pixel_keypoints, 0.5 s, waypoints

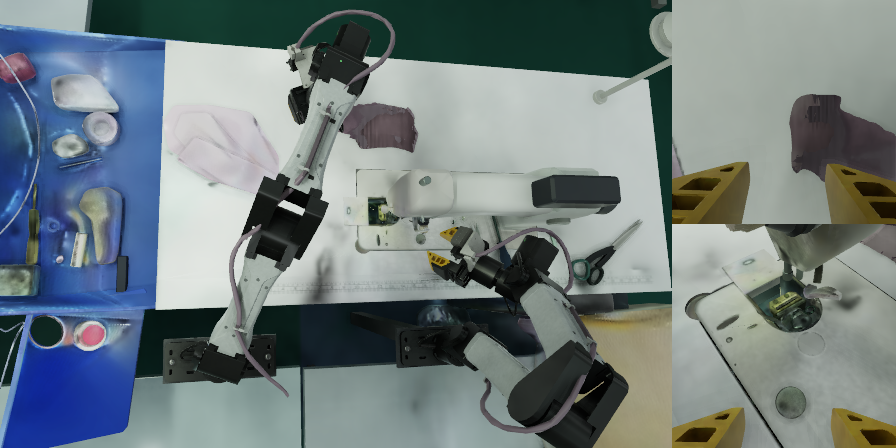R 215 46 949, -75 -43 50, 59 -78 20, 44. L -52 -238 913, -29 -6 95, 89 -39 25, 38. Camera 936, 21 -12 -97

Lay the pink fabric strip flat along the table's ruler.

R653574499593548496607515495 L494305501487316499465329501
